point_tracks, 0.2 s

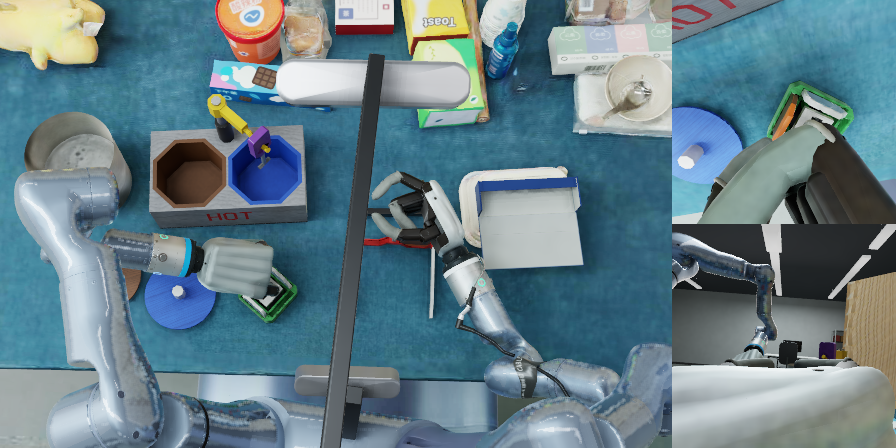R 58 -25 1226, -93 -11 -36, 3 -97 22, 20, tips -13 103 113, -28 124 134, -31 81 85, -49 78 81, -63 79 64. L -138 89 1330, -2 38 93, 96 25 -9, 20, tips 15 100 115, 35 121 133, 29 80 71, 47 78 67, 63 84 55. Camera 1356, 0 -30 -95
0: (447.5, 216.3, 1.269)
1: (375.3, 220.1, 1.222)
2: (375.9, 193.6, 1.231)
3: (-0.013, 0.103, 0.113)
4: (-0.028, 0.124, 0.134)
5: (-0.031, 0.081, 0.085)
6: (-0.049, 0.078, 0.081)
7: (-0.063, 0.079, 0.064)
10: (242.4, 253.7, 1.219)
11: (261.0, 282.9, 1.329)
12: (237.2, 276.4, 1.332)
13: (0.015, 0.100, 0.115)
14: (0.035, 0.121, 0.133)
15: (0.029, 0.080, 0.071)
16: (0.047, 0.078, 0.067)
17: (0.063, 0.084, 0.055)

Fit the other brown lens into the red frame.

0: (447.6, 216.3, 1.269)
1: (375.3, 222.1, 1.221)
2: (376.1, 191.5, 1.232)
10: (244.8, 255.1, 1.215)
11: (263.1, 284.3, 1.325)
12: (239.2, 269.5, 1.332)
13: (0.015, 0.100, 0.114)
14: (0.035, 0.120, 0.133)
